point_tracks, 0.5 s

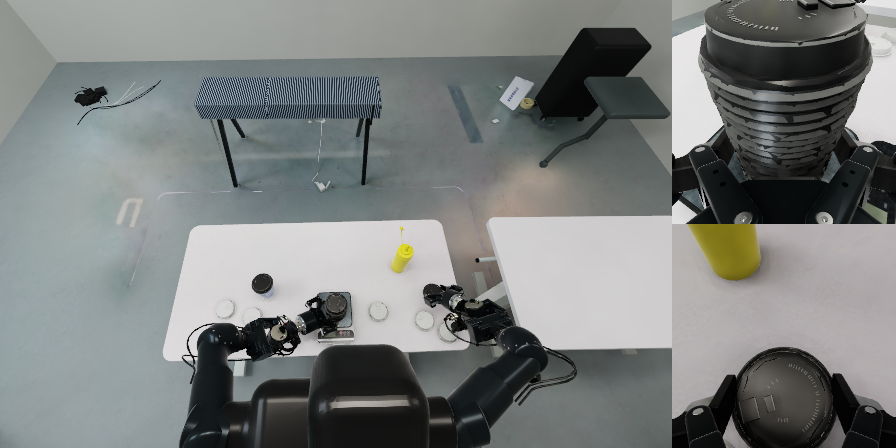R 394 270 1218, -21 -6 98, 93 -32 18, 73. L 0 332 1176, 77 -18 61, 51 75 -42, 84. Camera 1252, 1 -49 -87
0: (450.9, 299.8, 1.101)
1: (423.5, 294.9, 1.209)
2: (443.5, 286.7, 1.226)
10: (310.6, 320.8, 1.103)
11: (342.8, 321.0, 1.154)
12: (329.3, 297.8, 1.198)

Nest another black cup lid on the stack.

0: (434.9, 298.3, 1.045)
1: (406.8, 295.8, 1.149)
2: (424.9, 284.5, 1.171)
10: (310.6, 320.8, 1.103)
11: (342.4, 320.2, 1.155)
12: (329.7, 298.5, 1.196)
